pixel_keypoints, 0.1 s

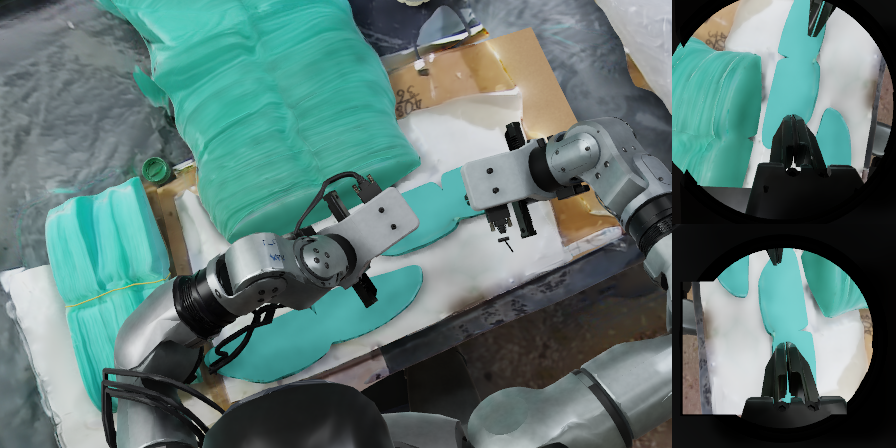R 159 -30 825, -53 24 81, -25 -96 12, 0. L 51 12 822, 49 -20 85, 56 82 -13, 0. Camera 854, -3 -12 -99

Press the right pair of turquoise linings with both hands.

R731397515650455513646430513 L503541513557512512546490512
